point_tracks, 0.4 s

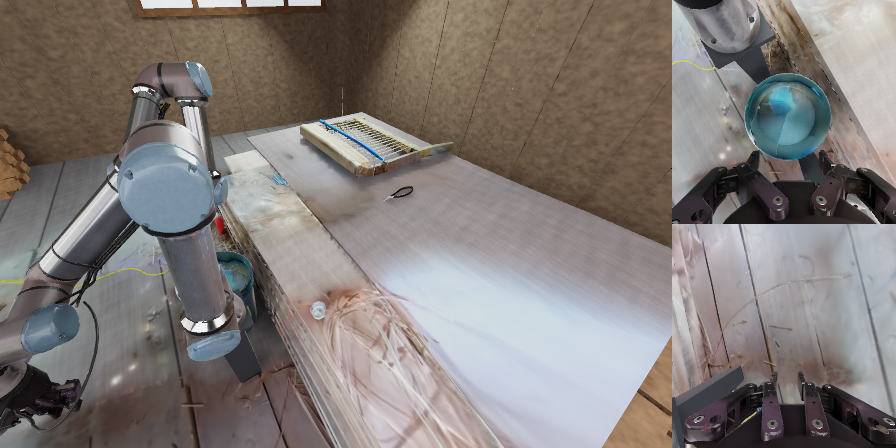R -624 426 618, 2 75 67, -95 23 -22, 32. L -517 101 960, 0 76 65, 100 -3 4, 88. Camera 919, 0 -76 -65
0: (24.5, 390.9, 0.538)
1: (79.2, 403.7, 0.623)
2: (52.7, 412.3, 0.612)
10: (179.5, 226.9, 0.882)
11: (207.3, 251.6, 0.962)
12: (176.7, 252.7, 0.957)

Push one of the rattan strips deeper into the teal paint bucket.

done
